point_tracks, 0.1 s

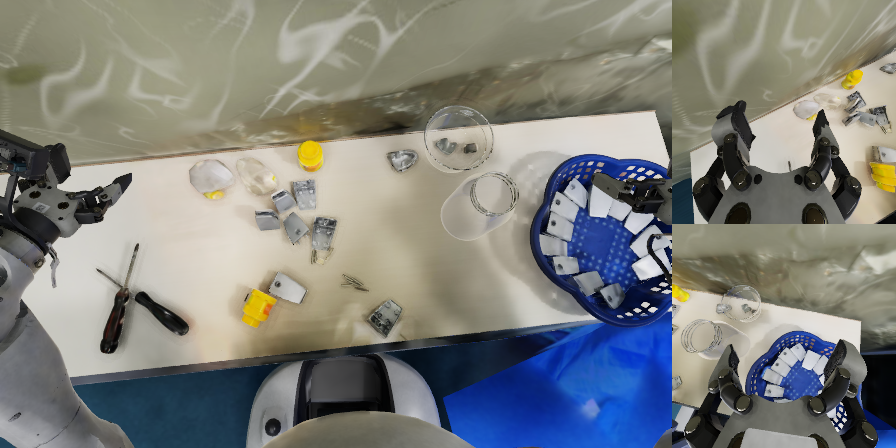R 438 -91 602, -24 -64 73, 96 -29 6, 121. L -350 -84 596, 27 -73 63, 94 35 0, 84. Camera 797, 0 -22 -97
0: (704.3, 212.9, 0.514)
1: (587.7, 176.2, 0.598)
2: (673.9, 149.7, 0.606)
10: (37.1, 226.9, 0.520)
11: (130.7, 179.6, 0.595)
12: (64.3, 154.6, 0.596)

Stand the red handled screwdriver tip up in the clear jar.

0: (711.4, 213.7, 0.514)
1: (593.7, 177.5, 0.599)
2: (680.5, 151.0, 0.607)
10: (37.6, 217.4, 0.521)
11: (126.5, 178.6, 0.610)
12: (74.9, 157.7, 0.609)
